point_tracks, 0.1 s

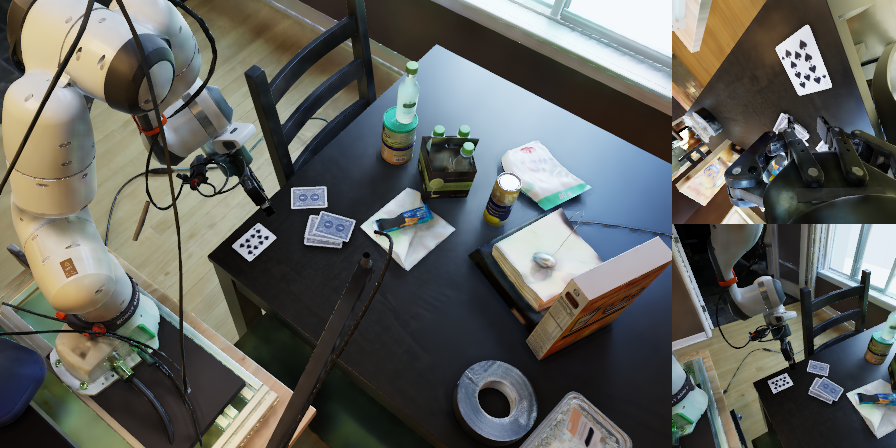R -157 -38 1340, 49 75 44, -22 -38 90, 37. Camera 1171, 0 -54 -84
0: (238.3, 166.1, 1.287)
1: (269.2, 212.0, 1.315)
2: (266.5, 203.2, 1.366)

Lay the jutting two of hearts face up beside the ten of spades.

0: (256.2, 169.1, 1.264)
1: (281.5, 221.1, 1.296)
2: (279.5, 199.4, 1.369)
